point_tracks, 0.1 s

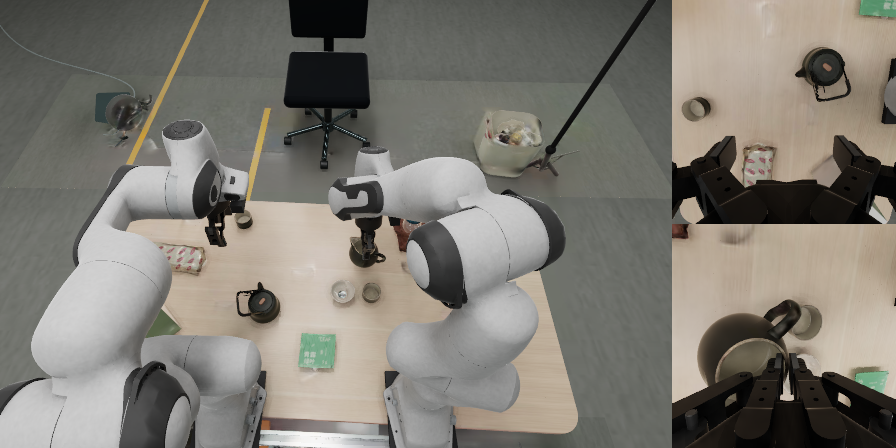R 89 85 1119, -1 81 59, 4 59 -81, 5. L -278 10 954, -1 55 84, 0 84 -55, 85. Camera 1121, 1 -55 -84
0: (368.6, 219.7, 1.049)
1: (365.7, 250.2, 1.130)
2: (366.6, 255.8, 1.109)
10: (212.8, 199.2, 0.853)
11: (221.6, 246.3, 0.925)
12: (228.3, 211.0, 0.982)

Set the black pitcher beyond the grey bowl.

0: (355.4, 214.0, 1.068)
1: (355.3, 245.7, 1.144)
2: (356.4, 249.8, 1.127)
